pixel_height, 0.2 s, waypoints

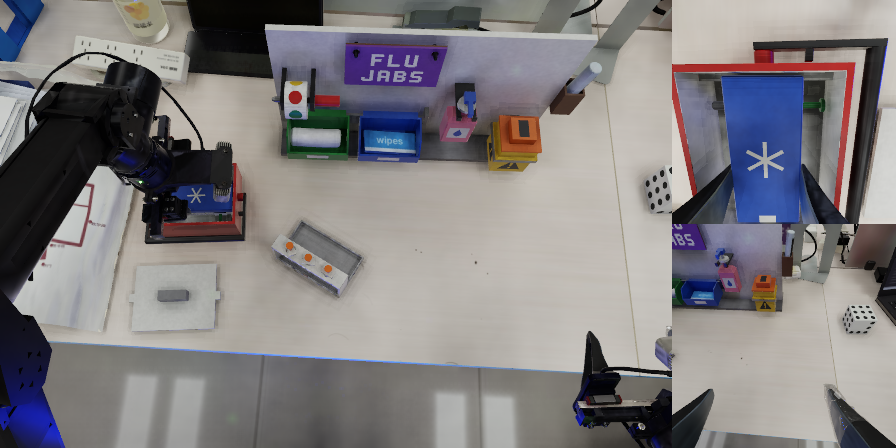R 311 550 55, -3 50 87, 100 -1 3, 83. L -211 711 279, 19 98 3, 3 2 -100, 46. Camera 759, 1 95 31, 100 -1 0

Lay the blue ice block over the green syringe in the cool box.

R634342209500500500501 L185195048500500500511
